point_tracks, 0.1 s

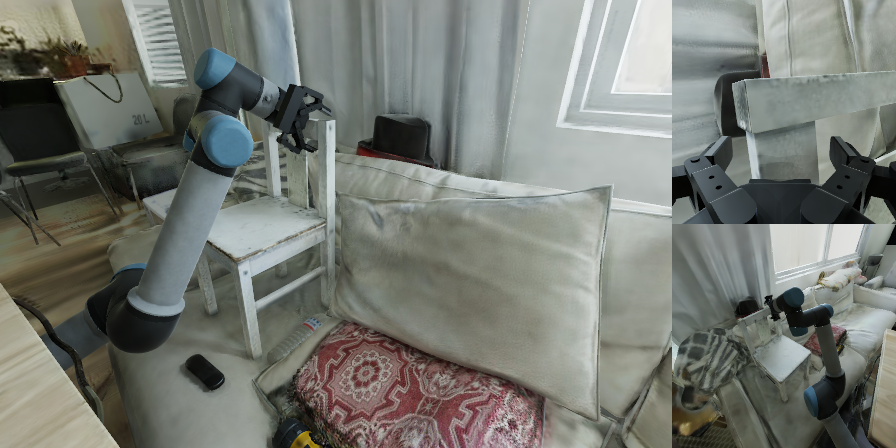R -38 -227 807, 68 20 71, -41 90 13, 85. Camera 592, -7 -89 -46
0: (282.0, 109.6, 0.722)
1: (329.4, 111.4, 0.801)
2: (312.1, 151.5, 0.814)

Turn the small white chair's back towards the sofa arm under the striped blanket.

0: (281.8, 108.8, 0.722)
1: (325.7, 118.0, 0.803)
2: (315.3, 143.0, 0.811)
